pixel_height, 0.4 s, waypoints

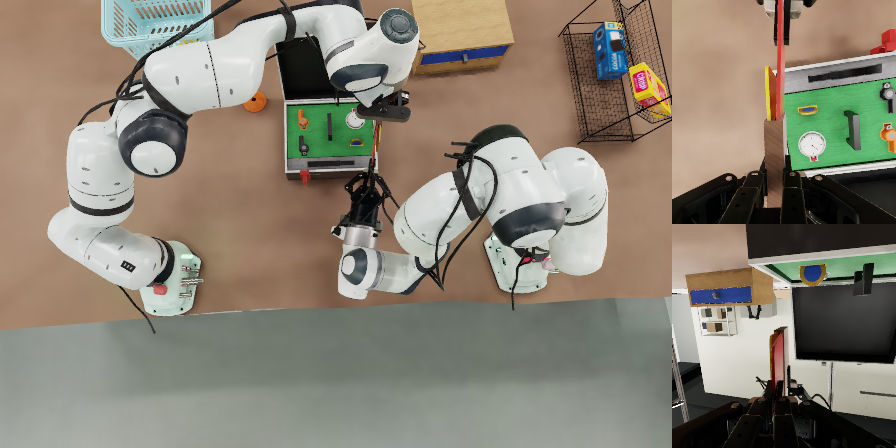R 86 1013 367, 16 -10 98, -99 -2 16, 4. L 106 968 505, 0 100 7, -100 0 10, 17. Camera 1217, -1 98 20, 100 1 0

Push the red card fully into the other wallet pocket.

R373164200505495498497 L380107251500500500484
